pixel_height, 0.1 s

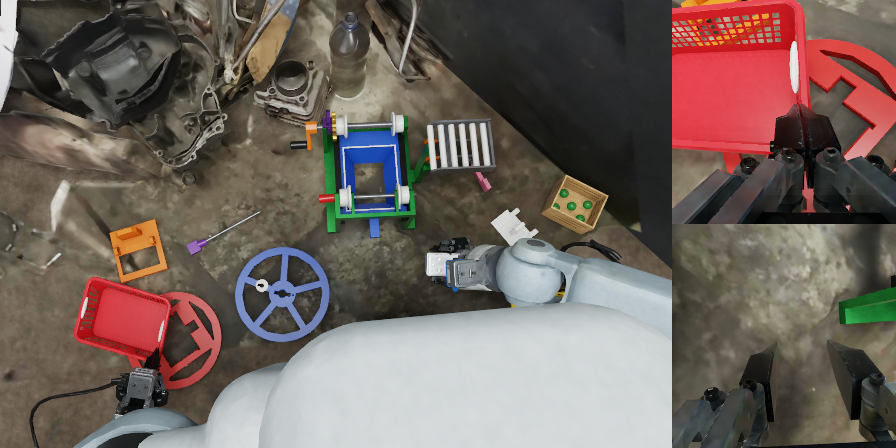R 196 1079 169, -31 92 23, -4 -25 97, 34. L -355 1099 -15, -2 68 73, 97 19 -15, 2. Camera 1194, 0 98 22, 100 0 0

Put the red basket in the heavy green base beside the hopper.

R449263118495499487501 L170341099501518500498
